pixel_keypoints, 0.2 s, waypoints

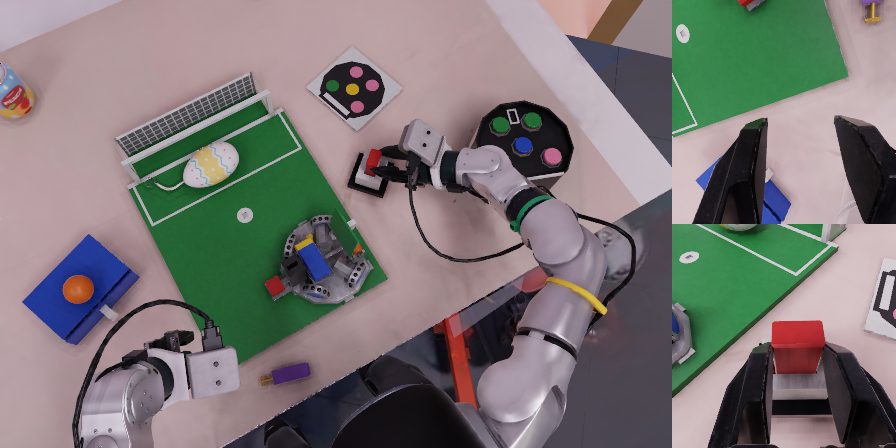R 70 -97 928, -85 -13 51, 33 -89 32, 28. L -182 162 746, 16 -7 99, 14 99 4, 38. Camera 915, 0 -32 -95

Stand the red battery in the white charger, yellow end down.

R617416501543416506548399496 L311739500360727500353655500
